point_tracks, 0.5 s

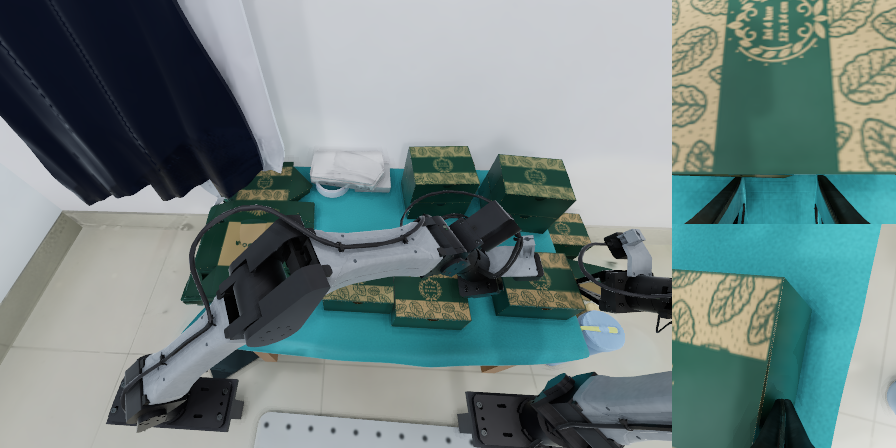R 464 117 589, -32 5 94, 95 5 32, 0. L 308 109 607, 69 37 62, -6 88 -46, 35. Camera 623, -3 -55 -83
0: (661.5, 295.6, 0.475)
1: (574.9, 285.1, 0.585)
2: (582.1, 284.9, 0.592)
10: (466.3, 261.2, 0.532)
11: (494.6, 292.9, 0.594)
12: (489.7, 266.1, 0.619)

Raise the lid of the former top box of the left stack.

0: (685.0, 296.6, 0.414)
1: (589.5, 288.8, 0.528)
2: (598.9, 288.4, 0.532)
10: (466.8, 236.5, 0.503)
11: (496.4, 260.7, 0.573)
12: (492.2, 247.9, 0.586)
